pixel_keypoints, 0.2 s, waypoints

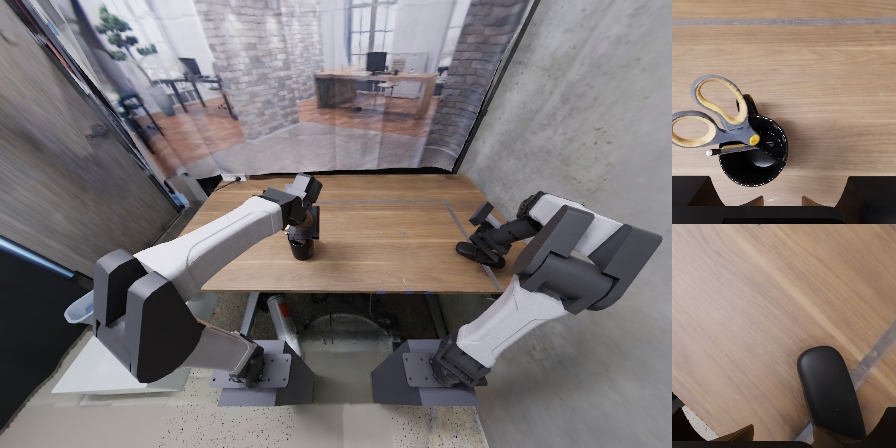R 502 107 644, -21 40 89, 73 -54 42, 56. L -91 48 609, 1 15 99, 100 -1 -1, 37. Camera 634, -1 -69 -73

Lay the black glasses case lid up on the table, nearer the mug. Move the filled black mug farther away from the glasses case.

R703530499656558487664536502 L465518500480522500464522500
